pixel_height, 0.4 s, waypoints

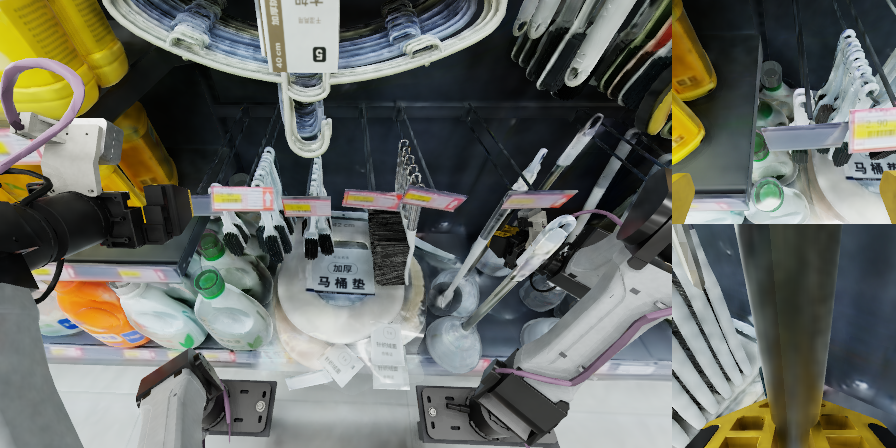R 369 541 412, -51 24 83, 86 5 51, 9. L -259 264 260, 4 55 84, 100 -1 -4, 94. Camera 862, -1 77 63, 100 1 0

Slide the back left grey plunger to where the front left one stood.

R493234320503499499491 L143200598
